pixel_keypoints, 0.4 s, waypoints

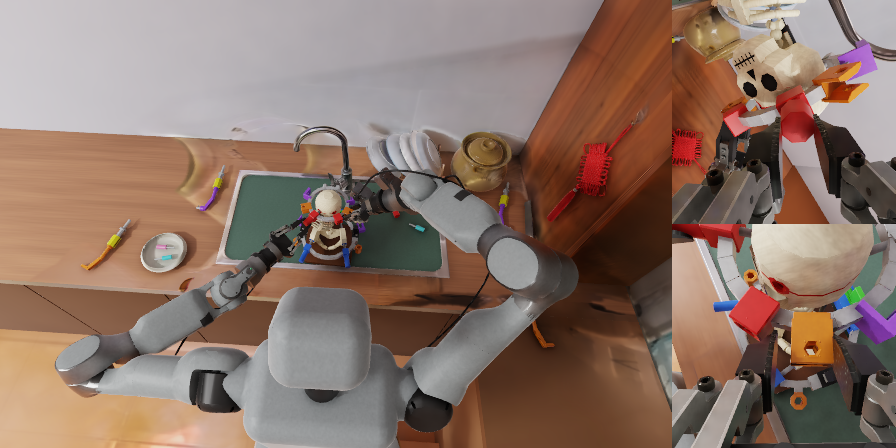R 37 -29 1190, -54 19 82, 48 -73 48, 35. L -85 -5 1168, 68 -62 39, -68 -74 0, 19. Camera 1227, 0 -55 -84

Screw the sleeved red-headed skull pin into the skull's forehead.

R536471500508496499517473502 L442536500466488500478508500
